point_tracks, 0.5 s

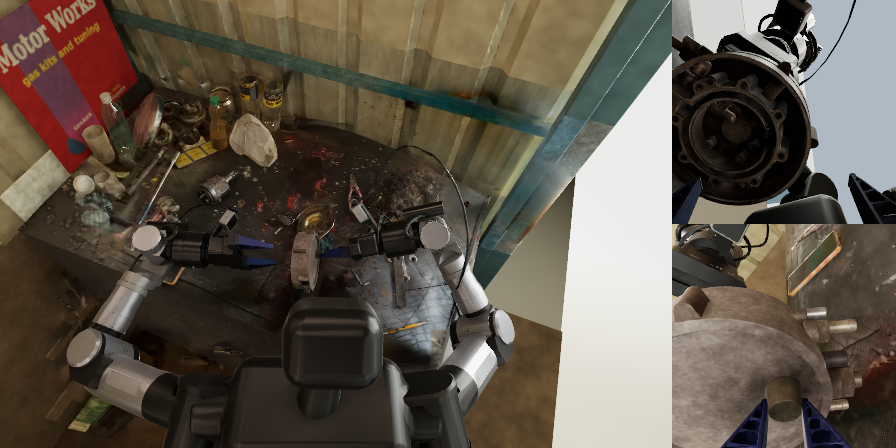R -32 77 1063, -96 14 23, 22 -9 97, 23. L -156 72 1000, 100 1 0, 1 -46 -89, 97. Camera 1097, 2 -55 -83
0: (369.3, 248.0, 1.036)
1: (321.3, 255.2, 1.042)
2: (325.4, 252.5, 1.084)
10: (221.6, 253.7, 0.999)
11: (268.0, 244.0, 0.947)
12: (274.4, 263.1, 1.052)

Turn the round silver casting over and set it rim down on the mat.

0: (365.6, 249.8, 1.003)
1: (324.3, 264.0, 1.055)
2: (328.1, 262.1, 1.072)
10: (211.6, 253.9, 1.003)
11: (257.9, 243.9, 0.954)
12: (264.5, 263.2, 1.057)
